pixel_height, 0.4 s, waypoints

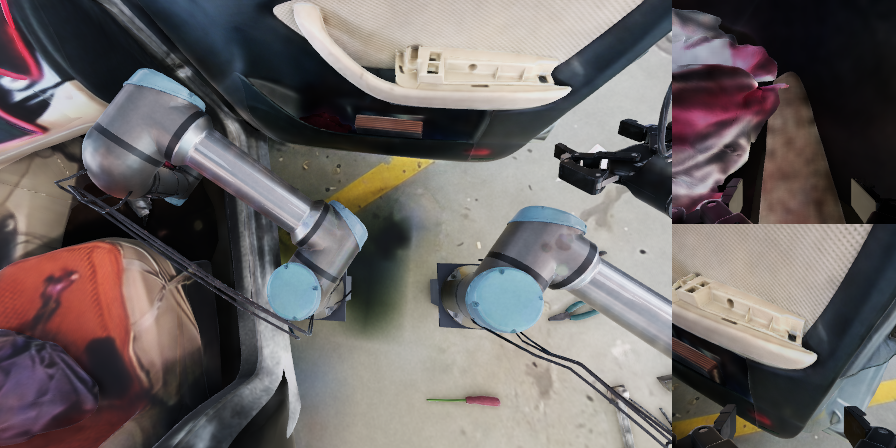R 307 465 217, -20 64 74, 95 -5 30, 87. L -783 881 537, -61 71 35, 58 9 81, 88. Camera 1220, -17 96 20, 98 18 0

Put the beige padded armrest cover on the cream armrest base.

L174138307499500501500
